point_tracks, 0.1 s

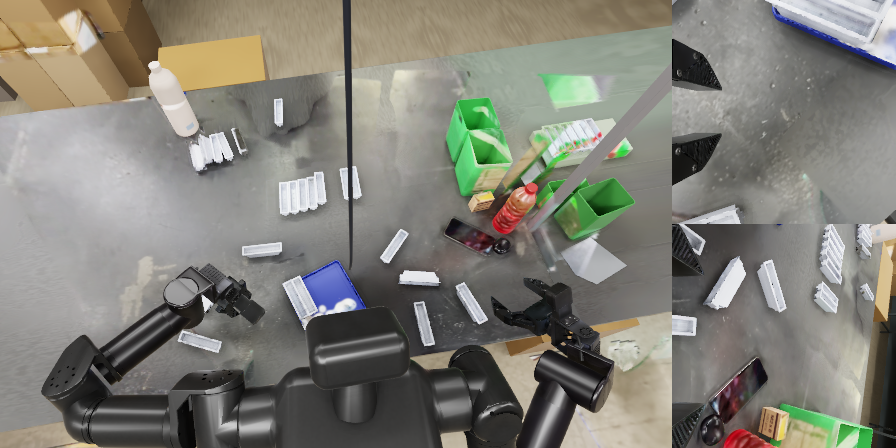R 459 174 1063, -35 -38 86, 89 -43 17, 103. L -292 249 1191, 2 41 91, -60 73 -32, 40. Camera 1268, -2 -46 -89
0: (538.6, 312.7, 0.960)
1: (485.3, 297.9, 1.052)
2: (521.9, 277.4, 1.073)
10: (230.3, 295.5, 1.082)
11: (233.9, 313.0, 1.181)
12: (247.2, 297.3, 1.201)

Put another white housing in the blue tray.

10: (204.5, 306.8, 1.071)
11: (210.9, 326.2, 1.166)
12: (223.1, 307.1, 1.191)
